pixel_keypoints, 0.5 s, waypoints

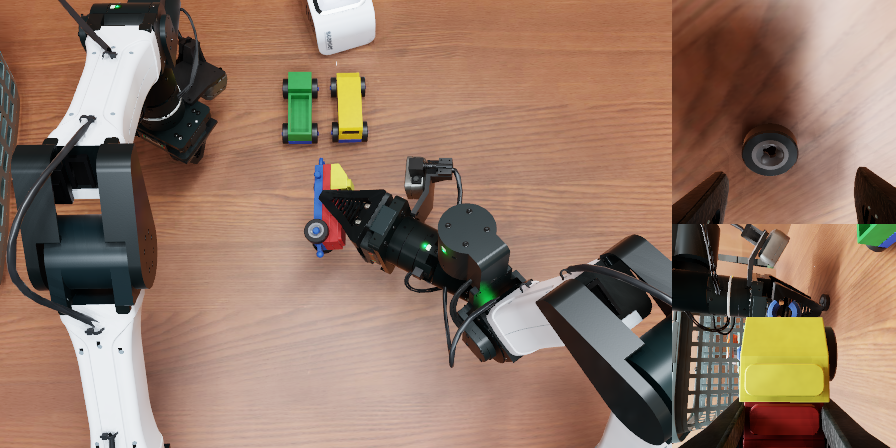R -4 -21 857, -84 -42 33, 20 32 93, 31. L -208 -102 967, 0 37 93, 87 46 -18, 55. Camera 916, 2 -33 -94

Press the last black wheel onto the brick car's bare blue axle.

R587540500495468517498477483 L322317519365405519316364517
